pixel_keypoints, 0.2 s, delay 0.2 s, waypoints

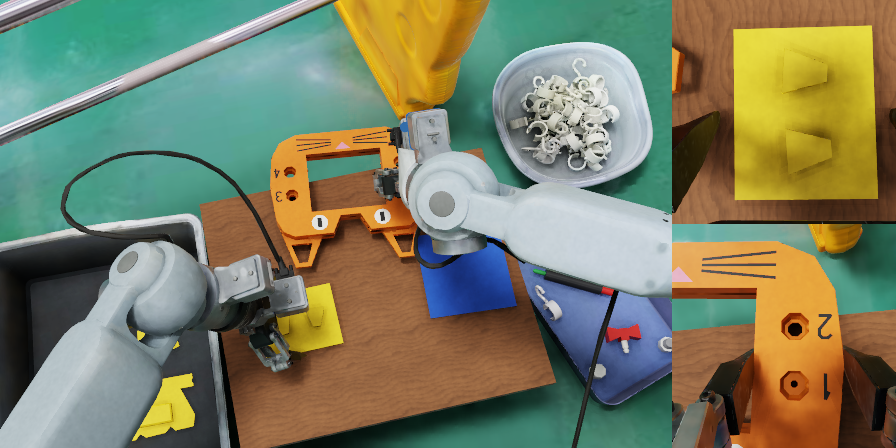R 96 -71 1099, -9 -14 99, 99 -15 7, 55. L -53 132 1054, 44 22 87, 22 91 -34, 101. Camera 1193, 0 -35 -94

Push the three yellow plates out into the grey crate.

R583436500546432501586421500 L416628504470693508456596499
